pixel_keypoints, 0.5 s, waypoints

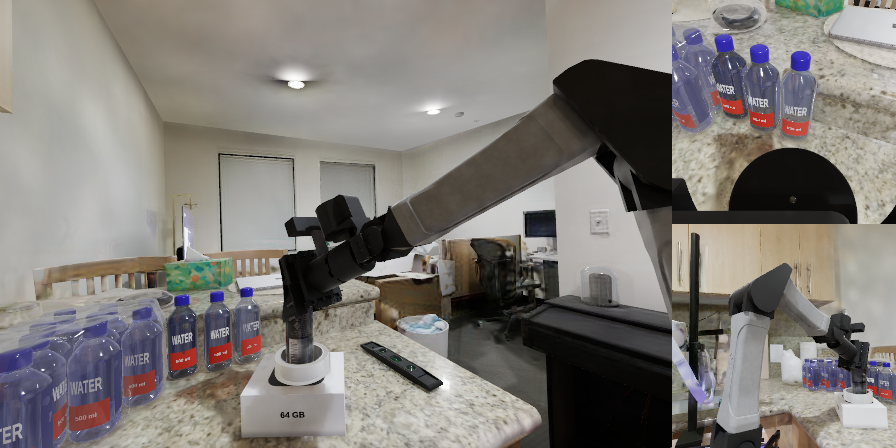R -72 169 486, -66 45 60, 67 -1 74, 48. Camera 323, -3 -100 2

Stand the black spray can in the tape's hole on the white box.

R506608490458641523468635456
